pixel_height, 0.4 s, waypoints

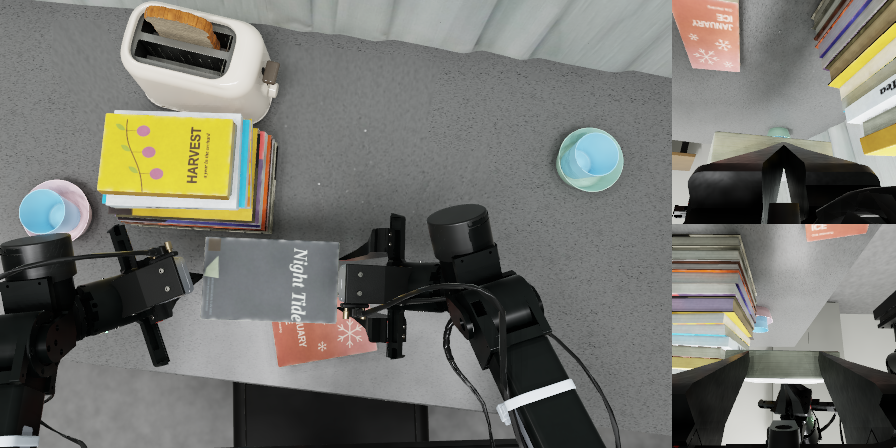R 28 697 -8, -76 65 2, -4 -1 -100, 60. L -168 686 -1, 67 70 25, -35 -1 94, 0. Camera 961, 2 99 10, 100 -2 0

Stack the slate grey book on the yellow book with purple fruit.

R269224327496493525499 L146218333499494481500
